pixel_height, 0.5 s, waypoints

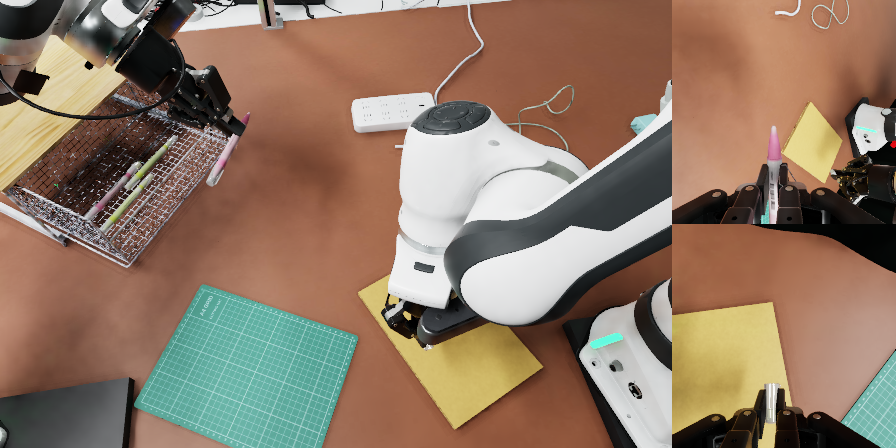R 113 616 193, 5 96 -29, -92 -6 -38, 13. L -167 469 464, 68 71 -21, 68 -71 -21, 12. Camera 716, -2 85 53, 100 3 0

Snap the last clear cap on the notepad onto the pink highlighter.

R355211166501534517487 L234129247500500500488
